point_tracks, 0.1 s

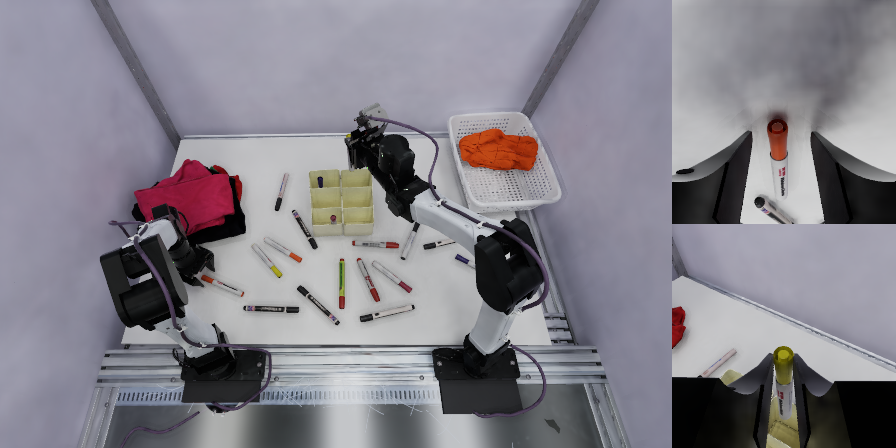R 36 -209 913, -49 -73 48, 87 -45 20, 14. L -364 143 1026, -7 47 88, 40 -79 46, 47. Camera 970, -2 -51 -86
0: (377.2, 171.1, 0.855)
1: (344.8, 142.0, 0.909)
2: (356.7, 136.4, 0.916)
10: (192.9, 258.7, 0.921)
11: (211.3, 265.4, 1.042)
12: (197.6, 286.2, 1.011)

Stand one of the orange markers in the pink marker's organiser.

0: (376.4, 177.5, 0.876)
1: (347.2, 147.7, 0.933)
2: (354.0, 144.5, 0.937)
10: (192.9, 258.7, 0.921)
11: (206.9, 272.1, 1.031)
12: (202.3, 279.1, 1.021)
